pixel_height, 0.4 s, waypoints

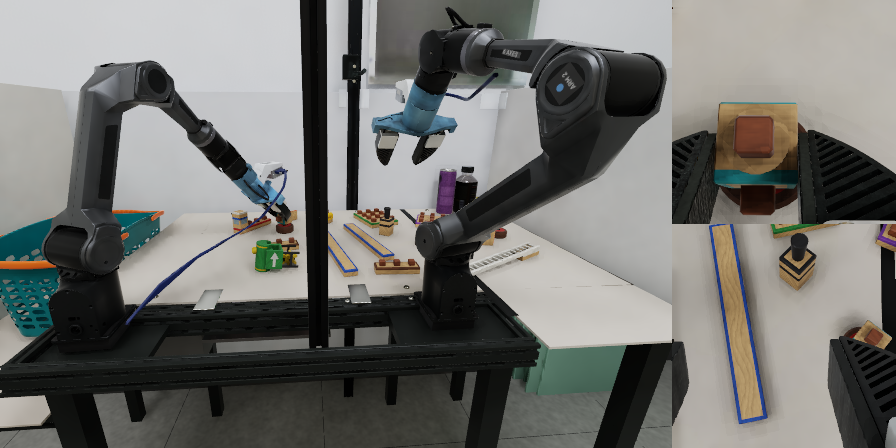R 142 82 724, -11 75 65, 99 0 16, 58. L -157 265 910, 46 74 49, 73 0 -69, 31. Camera 318, 0 31 95, 100 0 0

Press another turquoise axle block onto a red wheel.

R401158236500500500501 L281222032495500504470
